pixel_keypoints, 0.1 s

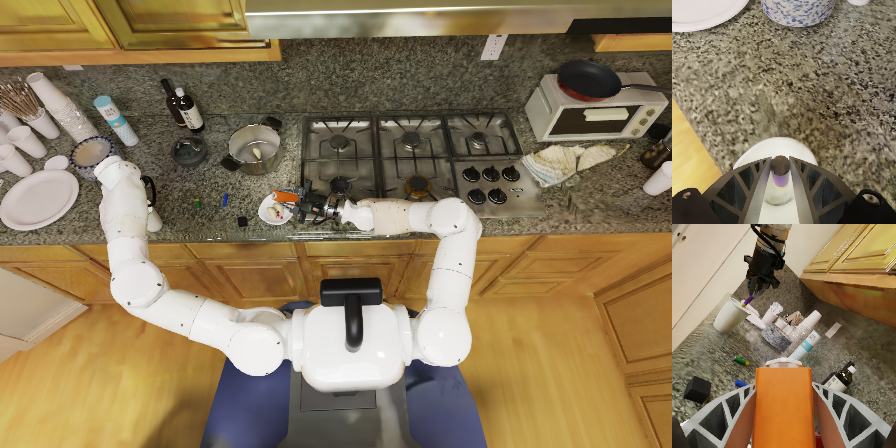R -182 -92 1147, -97 -23 10, 20 -95 -23, 34. L -671 -82 1148, -41 10 91, 64 -67 37, 13. Camera 1092, -2 -49 -87

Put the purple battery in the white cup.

R480471500444467499446449501 L296460524303466520299472524
